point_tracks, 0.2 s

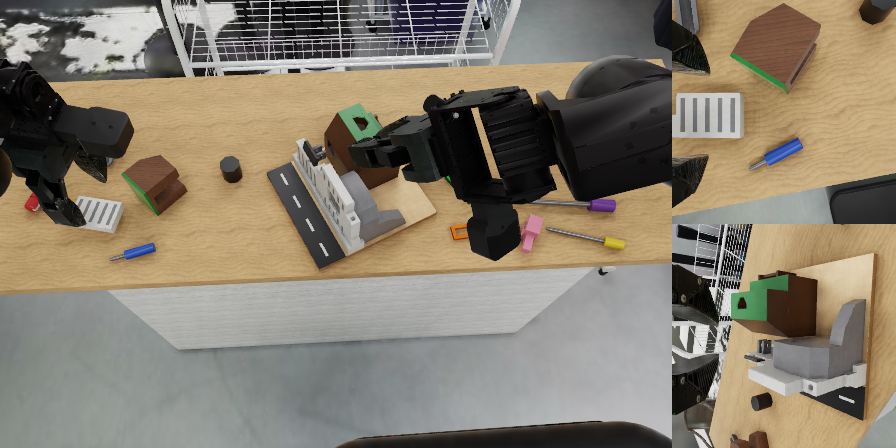R 46 -107 659, -43 -16 89, -82 47 -32, 30. L -364 -34 756, 0 45 89, -17 88 -44, 68. Camera 827, 0 -45 -89
0: (425.8, 143.5, 0.553)
1: (386.3, 133.7, 0.667)
2: (355.6, 149.9, 0.651)
10: (51.7, 154.8, 0.649)
11: (80.1, 226.9, 0.736)
12: (102.8, 176.3, 0.775)

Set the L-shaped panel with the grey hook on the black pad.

0: (425.7, 143.5, 0.553)
1: (386.4, 133.7, 0.667)
2: (355.4, 150.1, 0.651)
10: (58.6, 164.0, 0.665)
11: (85.1, 234.2, 0.751)
12: (107.5, 183.8, 0.791)
